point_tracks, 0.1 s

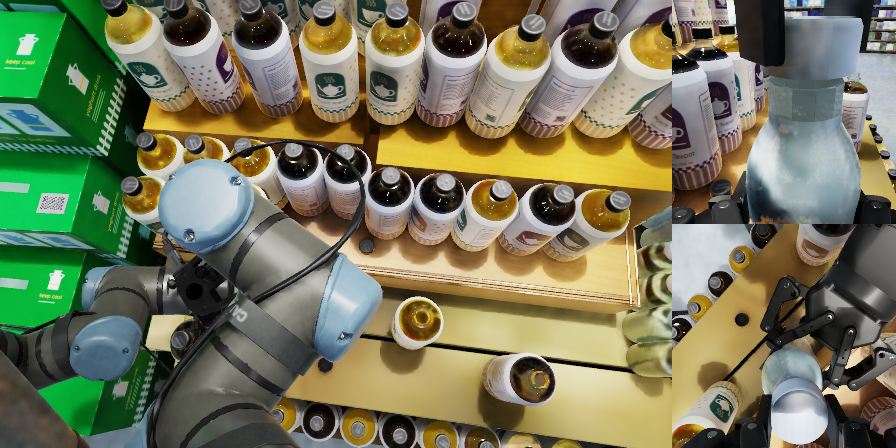R -77 81 647, 7 32 94, -60 -74 30, 40. L -58 110 743, 98 3 20, 4 95 -32, 61. Camera 966, -7 -32 -95
0: (264.9, 259.5, 0.534)
1: (295.2, 296.1, 0.638)
2: (271.9, 263.9, 0.656)
10: (227.5, 289.8, 0.718)
11: (301.7, 314.5, 0.730)
12: (301.2, 266.3, 0.756)

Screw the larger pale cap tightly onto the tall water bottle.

0: (270.5, 259.7, 0.535)
1: (292.0, 285.4, 0.645)
2: (284.0, 274.5, 0.652)
10: (227.5, 289.8, 0.718)
11: (301.6, 302.5, 0.736)
12: (301.3, 277.7, 0.749)
